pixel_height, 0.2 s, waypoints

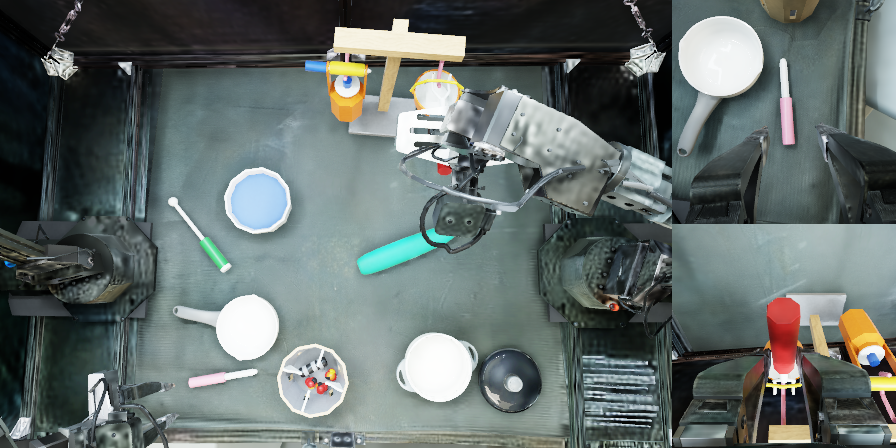R 132 560 181, 1 97 23, -100 -1 9, 17. L -288 710 -207, 59 80 10, 18 -1 -98, 36. Camera 843, -3 99 11, 100 3 0

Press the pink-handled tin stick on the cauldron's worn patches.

R446130282500500500483 L169401133500501501499
